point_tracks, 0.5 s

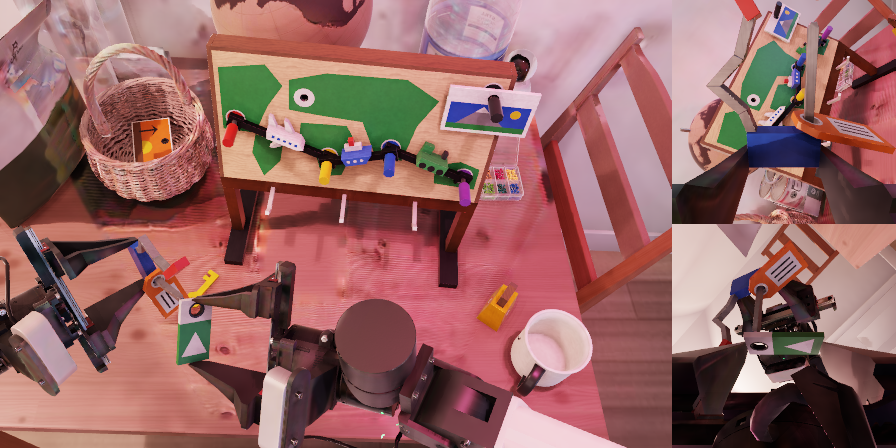R -125 104 538, -95 -17 27, -11 97 22, 64. L -211 41 595, 75 -48 46, 23 84 49, 48. Camera 849, 3 -52 -85
0: (323.9, 362.8, 0.506)
1: (207.4, 291.2, 0.529)
2: (202.1, 373.6, 0.548)
10: (20.3, 327.0, 0.540)
11: (148.0, 288.4, 0.612)
12: (121.8, 236.1, 0.579)

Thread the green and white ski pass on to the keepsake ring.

0: (317.4, 355.6, 0.511)
1: (199.6, 304.8, 0.535)
2: (196.7, 347.6, 0.545)
10: (20.1, 326.7, 0.540)
11: (140.1, 272.6, 0.601)
12: (130.3, 253.0, 0.589)
